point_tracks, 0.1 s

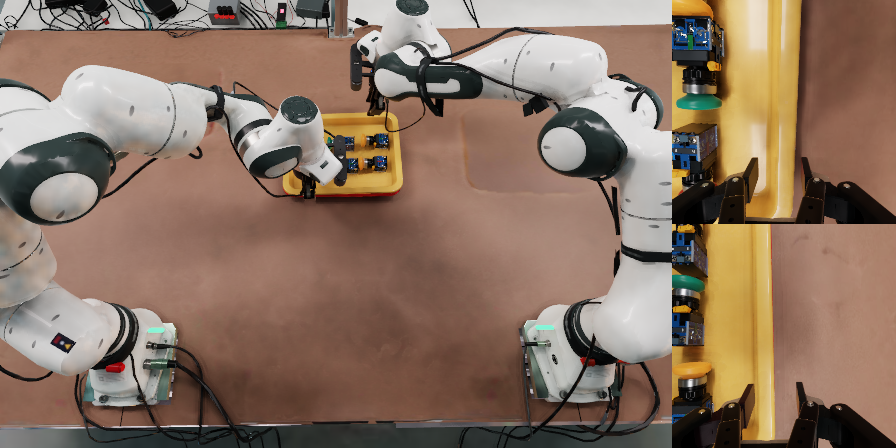R 101 -341 1154, -18 32 93, -1 -95 32, 44. L -69 -97 1084, 1 36 93, 5 93 -36, 44. Camera 1032, -1 -35 -94
0: (382.7, 79.2, 1.042)
1: (371.4, 115.9, 1.144)
2: (370.5, 97.1, 1.164)
10: (307.3, 166.9, 0.972)
11: (310.9, 199.2, 1.073)
12: (310.4, 178.0, 1.096)

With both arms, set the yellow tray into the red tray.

0: (384.8, 69.3, 1.011)
1: (374.2, 112.9, 1.106)
2: (372.3, 85.8, 1.138)
10: (305.6, 159.7, 0.924)
11: (309.7, 198.3, 1.021)
12: (309.2, 166.6, 1.052)
